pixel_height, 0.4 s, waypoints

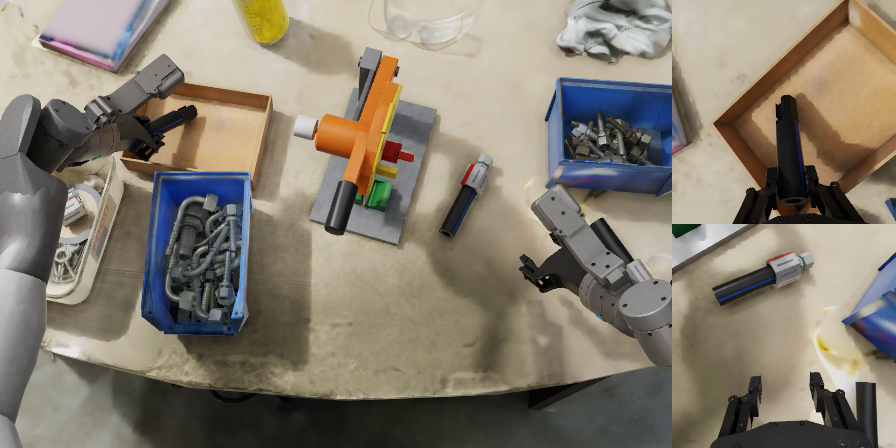R 279 1013 327, -24 79 57, 80 -18 58, 45. L -271 1031 517, 23 85 47, 67 22 -71, 25. Camera 1100, 0 94 34, 100 0 0

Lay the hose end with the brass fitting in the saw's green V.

R640245086477517511501 L149130069500500500514
